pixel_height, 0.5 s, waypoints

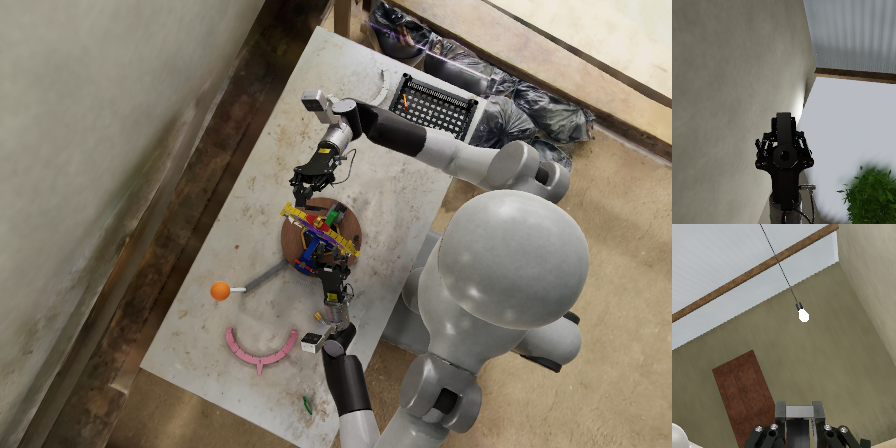R -66 902 187, -36 -53 -76, -90 40 15, 20. L -20 1050 76, -11 -57 81, 91 -39 -15, 29. Camera 1434, 0 99 13, 100 0 0

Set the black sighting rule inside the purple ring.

R304191532500500500480 L315233455503502499501
